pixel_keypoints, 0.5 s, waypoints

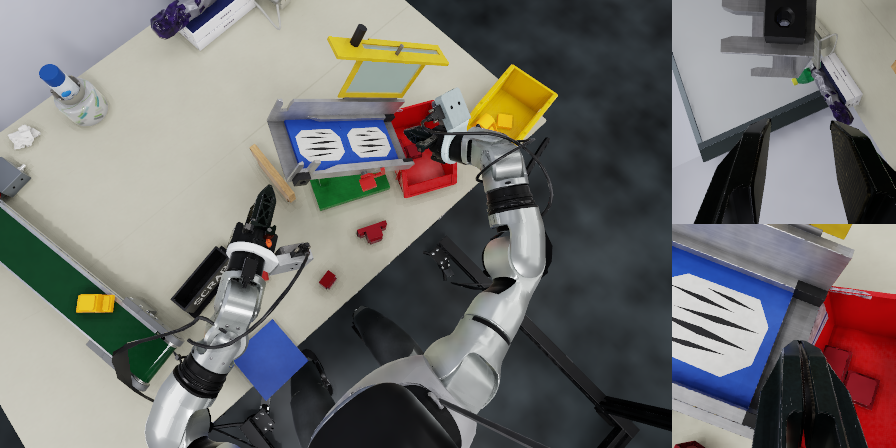R 137 -170 771, -67 -38 64, 74 -47 48, 0. L -108 -41 630, 14 -86 48, -42 39 82, 33. Camera 823, 0 -26 -96

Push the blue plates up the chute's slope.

R624395513566372512573366512 L410569500424473503434448497
